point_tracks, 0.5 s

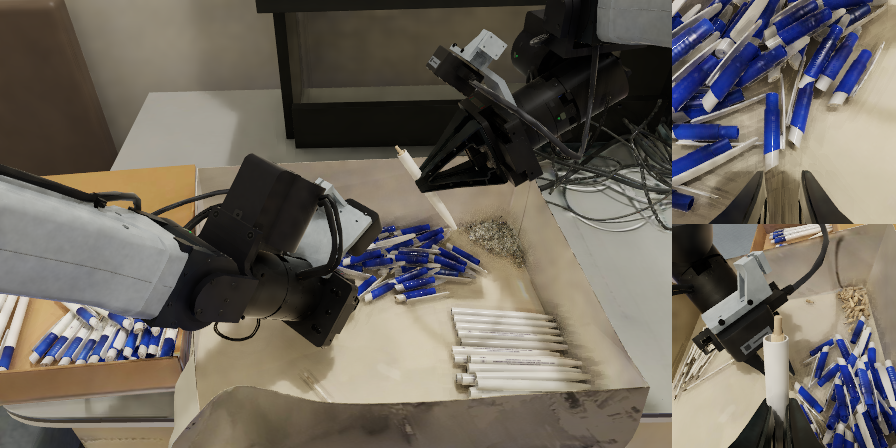R 91 -46 560, -85 50 14, -13 -47 87, 8. L 7 79 611, 49 19 85, 74 43 -52, 19. Camera 492, -3 -74 -67
0: (540.1, 111.5, 0.542)
1: (433.4, 182.9, 0.548)
2: (425.5, 171.3, 0.572)
10: (276.8, 287.1, 0.509)
11: (356.0, 306.8, 0.601)
12: (329.0, 288.8, 0.621)

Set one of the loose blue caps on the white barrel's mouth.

0: (540.1, 111.6, 0.543)
1: (432.2, 181.2, 0.551)
2: (426.6, 173.0, 0.569)
10: (281.6, 295.3, 0.529)
11: (357.3, 312.1, 0.621)
12: (331.6, 294.5, 0.641)
